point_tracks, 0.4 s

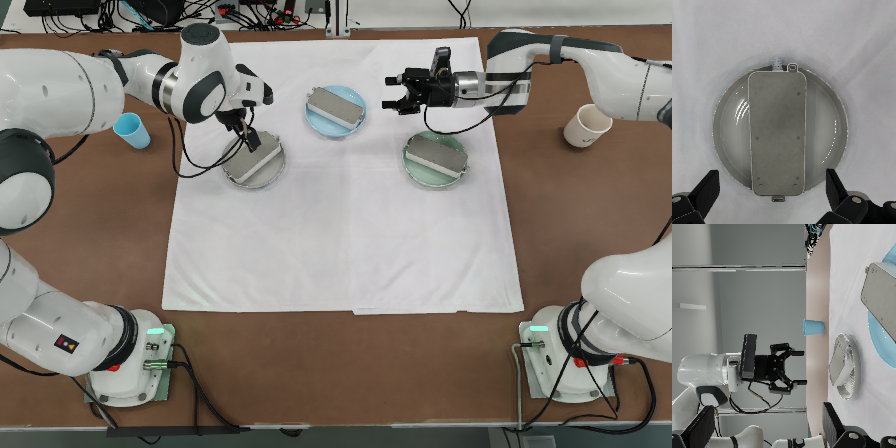R 119 -329 1013, -100 3 1, 2 36 93, 88. L -248 -222 1061, 1 36 93, 70 67 -27, 89. Camera 1033, -1 -36 -93
0: (430.6, 92.2, 1.012)
1: (385.1, 79.0, 0.962)
2: (381.2, 107.3, 1.063)
10: (231.0, 111.9, 0.949)
11: (255.6, 152.9, 1.047)
12: (229.5, 127.8, 1.076)

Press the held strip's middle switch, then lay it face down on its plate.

0: (430.6, 92.2, 1.012)
1: (385.2, 78.9, 0.962)
2: (381.2, 107.3, 1.064)
10: (231.2, 112.2, 0.951)
11: (255.7, 153.1, 1.048)
12: (229.7, 128.0, 1.077)
